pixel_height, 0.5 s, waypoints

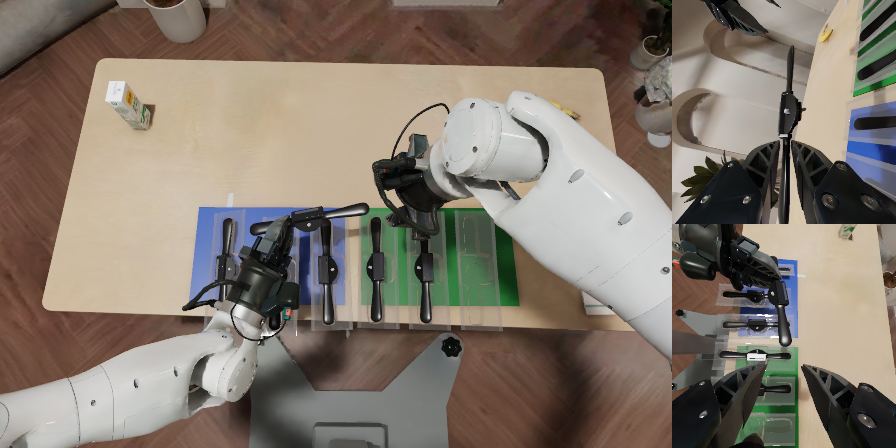R 81 626 228, -35 93 8, 1 -8 100, 42. L -99 701 216, 37 10 92, 23 95 -20, 12. Camera 854, -1 96 29, 100 1 0

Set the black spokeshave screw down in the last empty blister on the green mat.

R394202229500500500499 L315215171519515515488
